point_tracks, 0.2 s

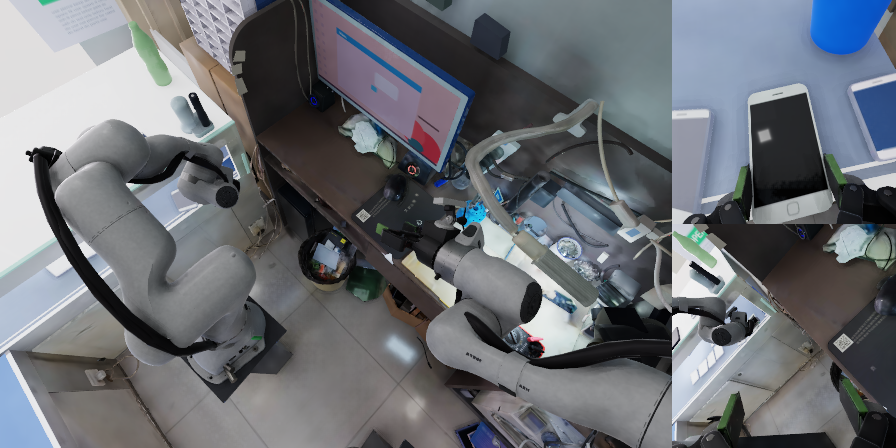R 132 5 817, -56 -37 74, 80 -3 60, 88. L -486 -147 1334, -45 -19 87, 77 -58 27, 69. Camera 1176, 0 -41 -91
0: (429.2, 247.2, 0.729)
1: (374.4, 227.1, 0.785)
2: (406.1, 225.5, 0.850)
10: (216.4, 189.5, 1.230)
11: (221.7, 180.2, 1.346)
12: (202.0, 192.7, 1.322)

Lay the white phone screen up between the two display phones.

0: (429.2, 247.2, 0.729)
1: (374.5, 227.1, 0.786)
2: (406.1, 225.5, 0.849)
10: (215.6, 188.2, 1.240)
11: (216.7, 181.9, 1.351)
12: (206.1, 188.6, 1.338)
